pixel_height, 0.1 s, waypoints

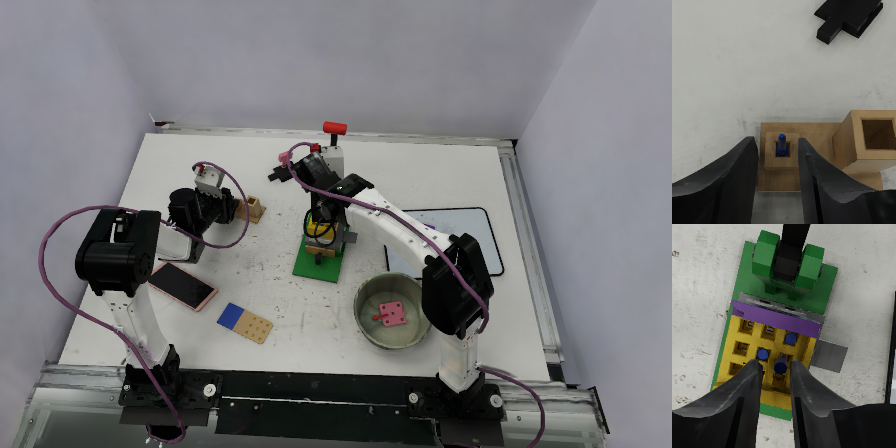R -12 784 533, -4 76 65, 100 0 7, 17. L -278 884 641, 32 29 90, 94 0 -34, 27. Camera 935, 1 84 54, 100 -1 0

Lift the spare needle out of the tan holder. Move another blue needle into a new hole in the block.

R329214142499500501499 L233197054502501499499
